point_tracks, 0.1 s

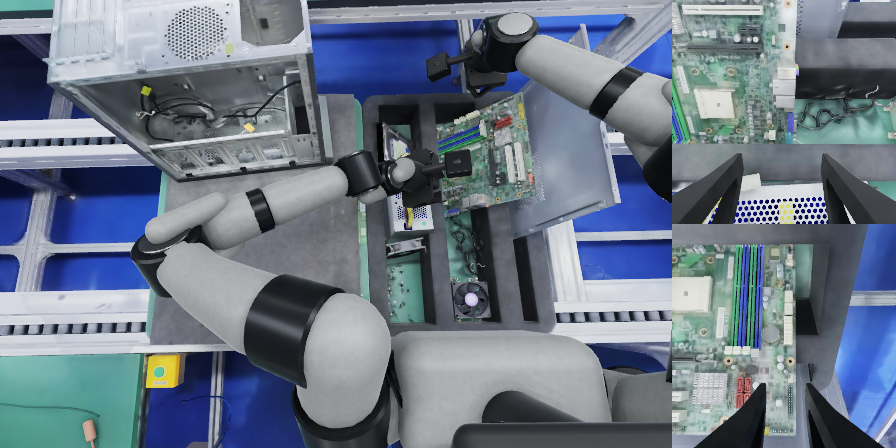R 304 -291 743, 21 23 95, -1 -97 23, 24. L 215 -74 712, 73 14 67, 2 97 -23, 49. Base. Camera 770, -1 -23 -97
0: (489.2, 49.0, 0.629)
1: (478.6, 97.6, 0.738)
2: (476.5, 79.6, 0.748)
10: (405.5, 174.1, 0.632)
11: (441.8, 204.1, 0.704)
12: (438.9, 172.4, 0.720)
base: (0.000, 0.000, 0.000)

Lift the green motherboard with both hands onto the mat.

0: (486.7, 54.7, 0.647)
1: (476.7, 101.0, 0.757)
2: (474.7, 83.5, 0.767)
10: (412.2, 179.2, 0.656)
11: (448.2, 208.0, 0.725)
12: (445.4, 176.5, 0.742)
